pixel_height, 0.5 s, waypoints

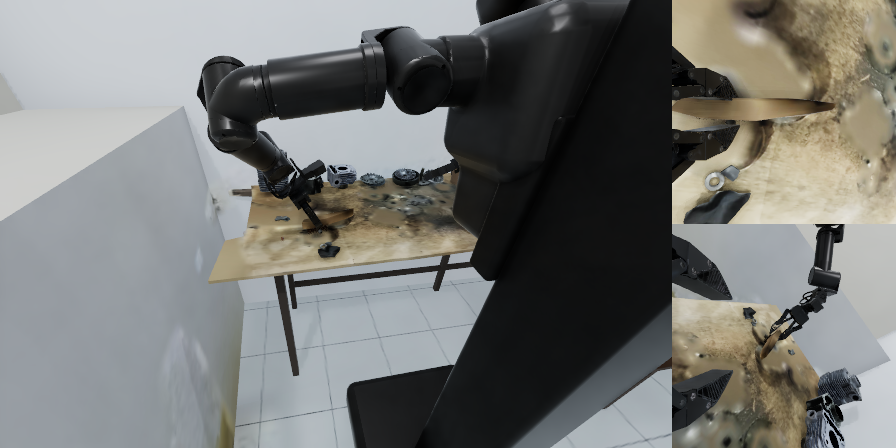R 331 369 864, -93 33 -17, 3 53 85, 84. L -72 516 784, 40 90 19, 42 1 -91, 30. Camera 555, 0 55 83, 100 0 0

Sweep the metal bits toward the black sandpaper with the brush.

R427177185500500500501 L319228036499501500489
